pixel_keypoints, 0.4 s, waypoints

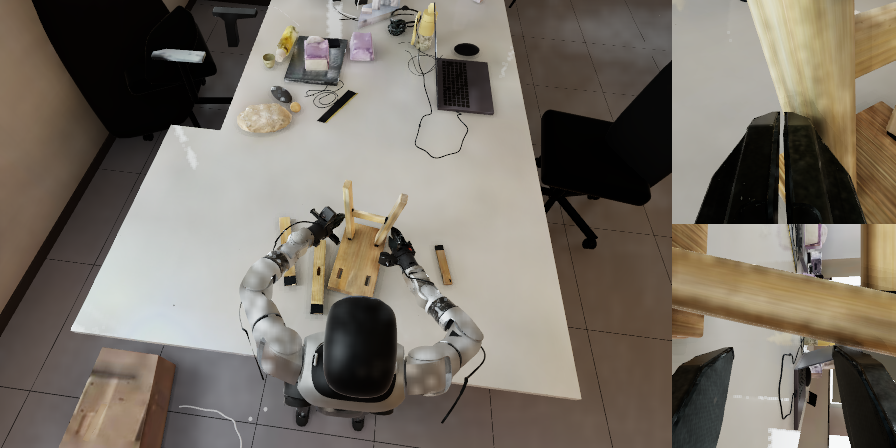R 166 31 1118, -32 -72 61, 4 -66 -75, 41. L 19 -23 1116, 69 -43 59, 69 63 -35, 0. Camera 1057, 3 -52 -86

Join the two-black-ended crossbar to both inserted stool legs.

R571568486550525480554510484 L493513500530499487526491489
